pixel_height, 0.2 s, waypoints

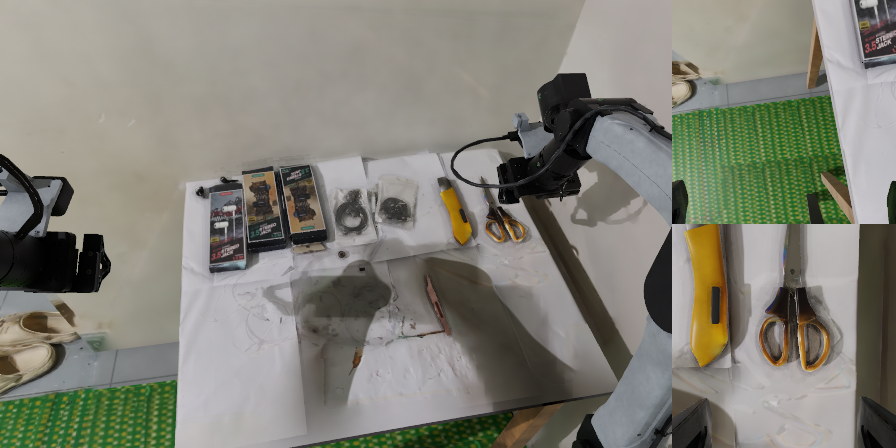R 325 602 538, -2 94 34, 99 -3 14, 71. L -347 496 321, -4 87 49, 100 4 1, 97. Camera 742, 0 79 62, 100 0 0

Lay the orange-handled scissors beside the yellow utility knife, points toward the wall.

R520189147506499502501 L064265246500500500501
